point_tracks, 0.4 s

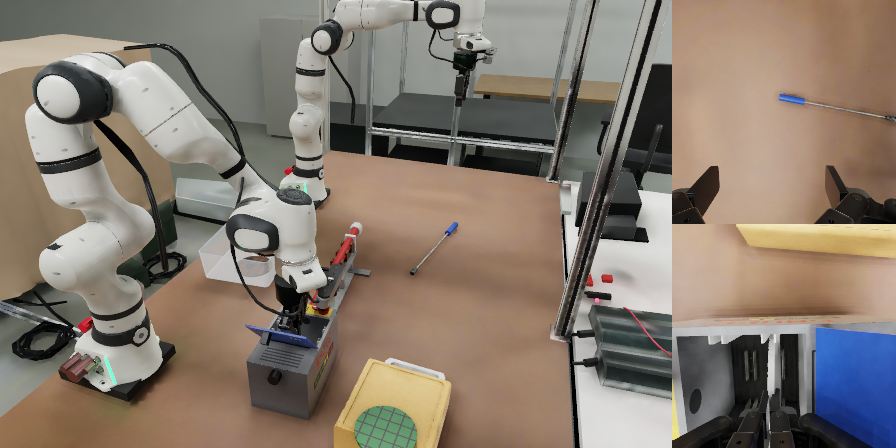R -95 260 1118, 1 87 49, -29 47 -83, 7. L 427 -415 1645, 2 88 47, -37 44 -82, 90. Camera 890, 0 -88 -47
0: (292.9, 294.1, 1.060)
1: (297.5, 331.5, 1.129)
2: (293.4, 339.1, 1.107)
10: (464.1, 67.1, 1.589)
11: (457.6, 107.1, 1.600)
12: (462.8, 99.7, 1.690)

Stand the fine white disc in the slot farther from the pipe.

0: (292.5, 280.5, 1.041)
1: (298.1, 317.6, 1.117)
2: (291.9, 328.7, 1.083)
